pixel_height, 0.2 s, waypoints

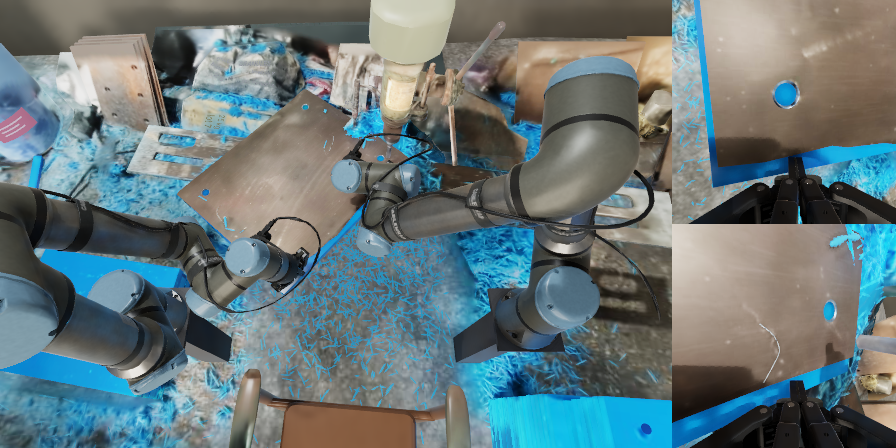R 136 971 628, 42 78 47, 52 -63 58, 1. L -119 974 347, 23 94 25, 63 -34 70, 1. Camera 1005, -2 89 45, 100 2 0

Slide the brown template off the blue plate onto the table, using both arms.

R388182033500500500499 L299272029500500500499
